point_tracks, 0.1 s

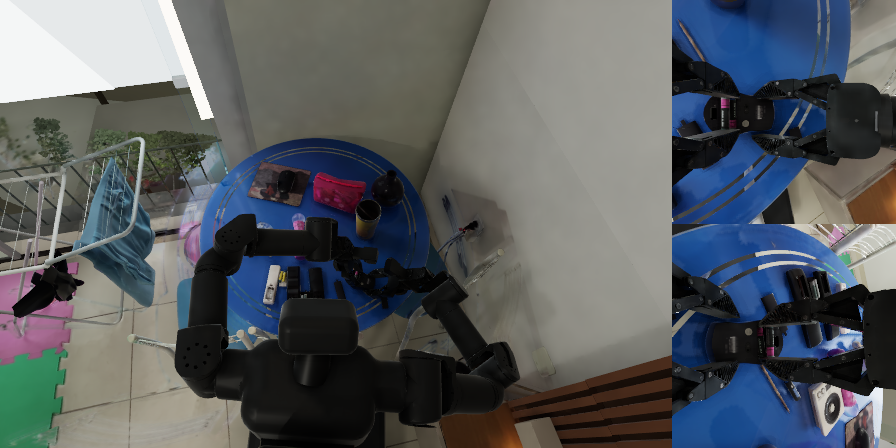R 117 211 1452, -71 17 68, 26 -84 48, 57. L 75 185 1429, 35 53 77, -25 85 -47, 43. Camera 1389, 2 -49 -87
0: (395.9, 280.2, 1.370)
1: (366.3, 292.6, 1.434)
2: (371.0, 273.1, 1.471)
10: (346.1, 260.9, 1.336)
11: (355.4, 284.8, 1.414)
12: (359.4, 268.5, 1.444)

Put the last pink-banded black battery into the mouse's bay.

0: (395.9, 280.2, 1.370)
1: (366.7, 290.8, 1.437)
2: (370.6, 274.7, 1.467)
10: (346.1, 260.9, 1.336)
11: (355.5, 284.1, 1.415)
12: (359.2, 269.1, 1.442)
